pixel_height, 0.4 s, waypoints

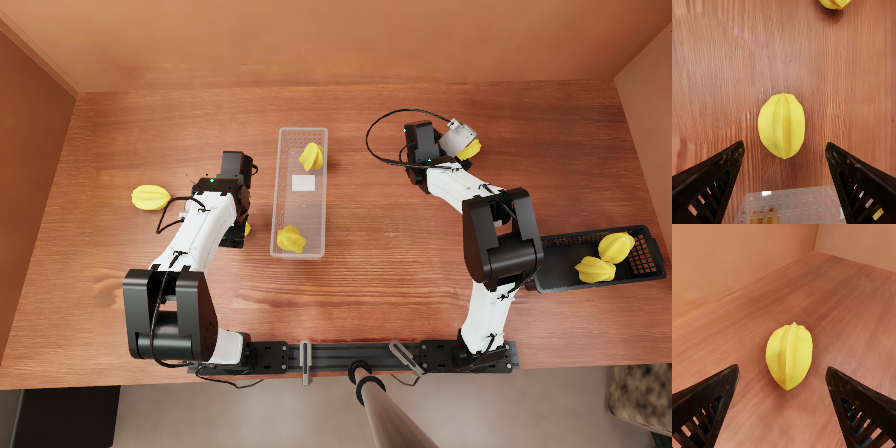R 284 826 469, 62 54 56, 66 3 -76, 87. L -269 813 272, -34 93 10, 5 -9 99, 87. Camera 896, -2 95 31, 100 2 0

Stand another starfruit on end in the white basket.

R460150038494505500501 L230229034486498499501
